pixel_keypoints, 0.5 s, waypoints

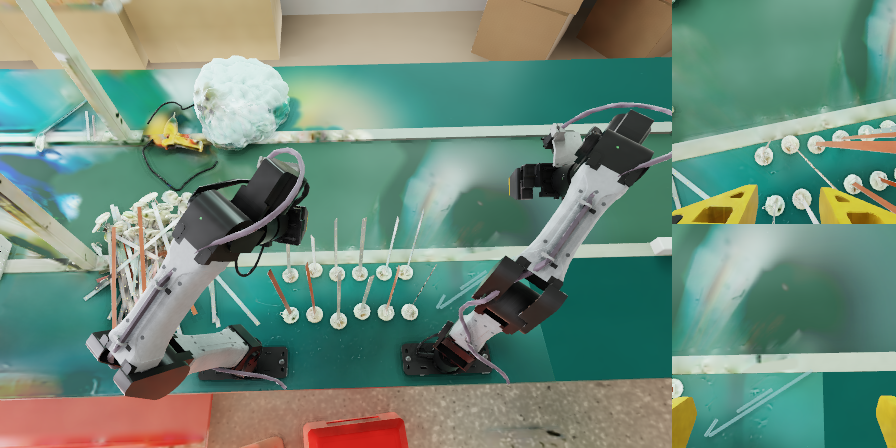R 415 -75 821, -2 3 100, 100 -1 2, 94. L -90 -12 749, 17 -10 98, 98 15 -15, 30. Camera 980, -1 -49 -87

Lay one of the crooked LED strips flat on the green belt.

L453535448488511451464505453
